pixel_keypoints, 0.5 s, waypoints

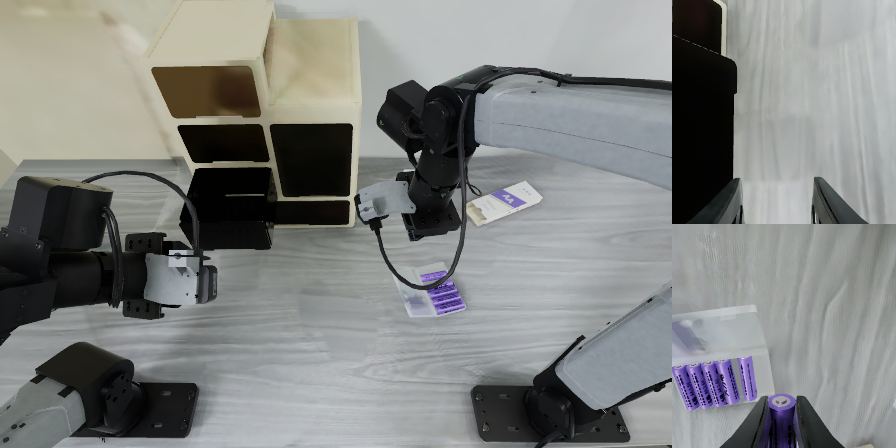R 125 12 557, -4 56 83, -16 -82 55, 14. L -194 68 495, 49 7 87, 2 100 -9, 35. Camera 573, -1 -60 -80

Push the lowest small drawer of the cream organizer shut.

R621465561603544551596523545 L277579500364602500365540501
